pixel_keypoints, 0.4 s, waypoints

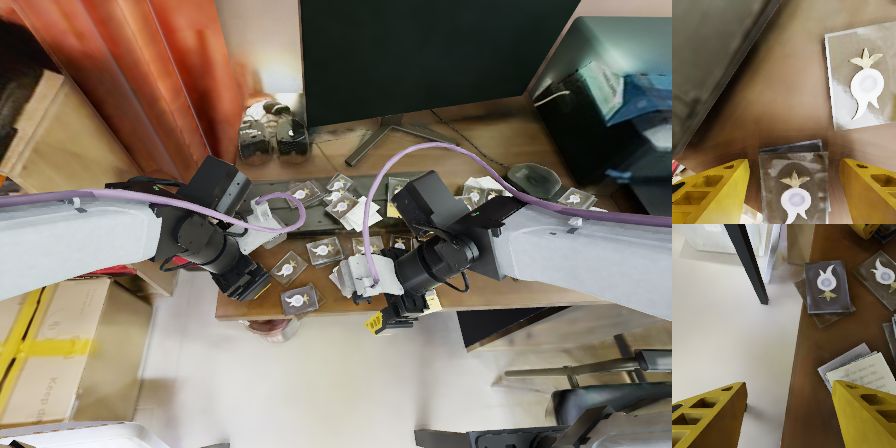R 47 123 509, -61 53 58, -24 -83 51, 58. L -156 78 566, 16 37 92, 66 65 -38, 62. Camera 545, 4 -51 -86

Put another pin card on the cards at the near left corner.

R588564499536651502523585497 L392515415443577433409526435
